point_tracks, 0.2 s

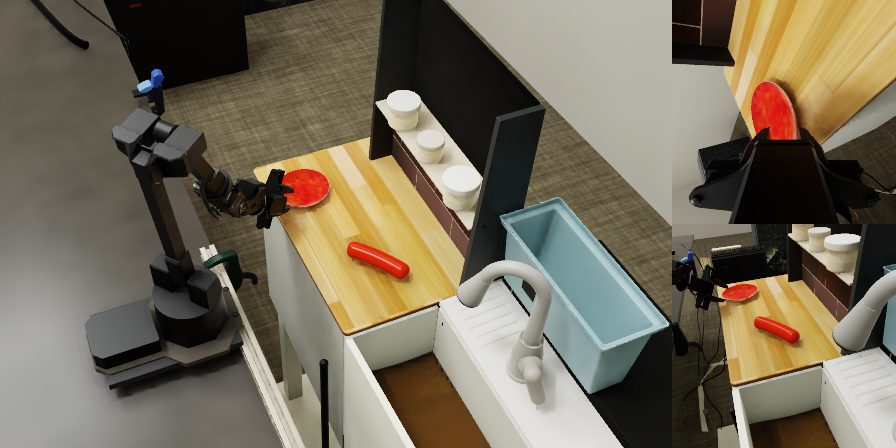R -90 -43 1424, 43 -6 90, -27 94 19, 26. Camera 1030, 0 -69 -72
0: (245.7, 200.5, 1.316)
1: (286.5, 185.3, 1.420)
2: (279.5, 211.2, 1.428)

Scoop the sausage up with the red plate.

0: (245.2, 199.5, 1.316)
1: (286.4, 183.5, 1.419)
2: (279.4, 209.5, 1.429)
